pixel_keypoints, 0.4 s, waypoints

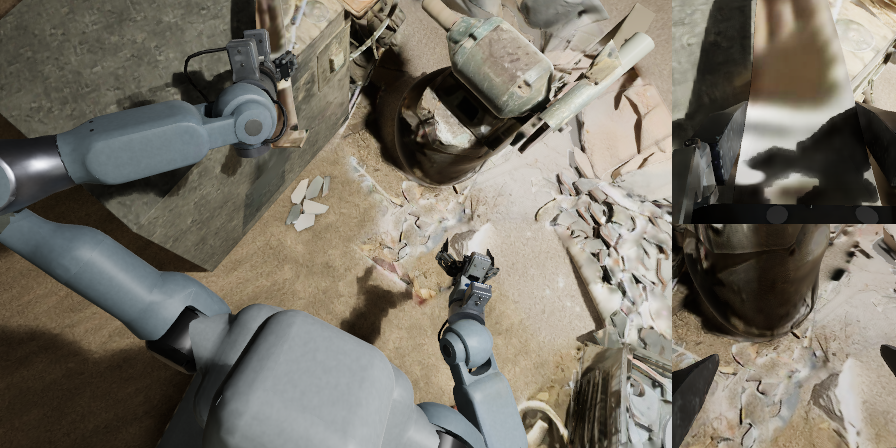R 328 49 1069, 23 -65 73, 96 28 -6, 101. L -131 -348 879, 2 -62 78, 99 -8 -9, 66. Camera 1428, 0 -22 -98

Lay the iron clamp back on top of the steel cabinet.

L409226562406206562387219548
